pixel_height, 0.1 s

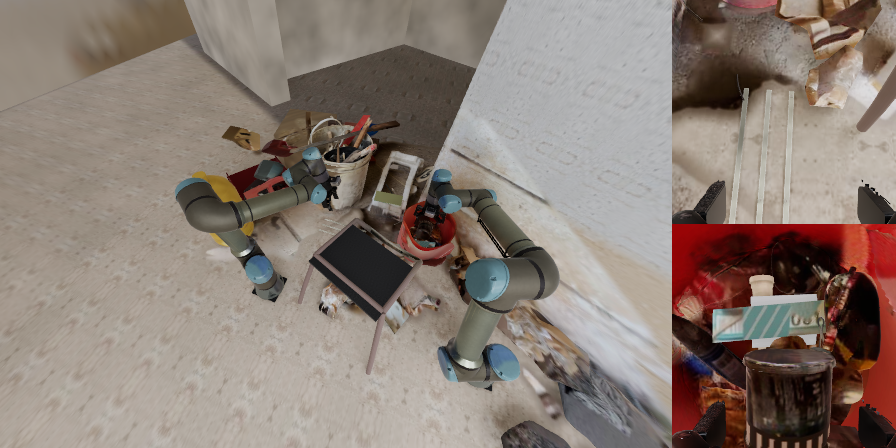R 478 960 715, 7 99 -9, -88 10 46, 87. L -13 896 794, 32 94 -13, -31 -3 -95, 87. Camera 1163, 0 80 60, 100 0 0

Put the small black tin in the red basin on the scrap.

R428217257499500497501 L334205267500500500501
